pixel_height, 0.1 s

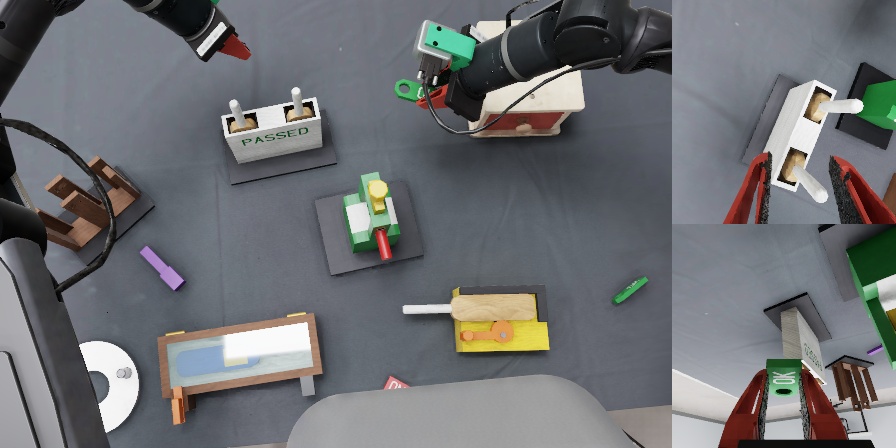R 124 708 332, -57 82 10, -26 -6 -96, 24. L -126 661 375, 45 89 5, 55 -24 -80, 31. Camera 921, 0 98 22, 100 0 0

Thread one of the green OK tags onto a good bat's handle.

R408087236500495500476 L234045260500500500501
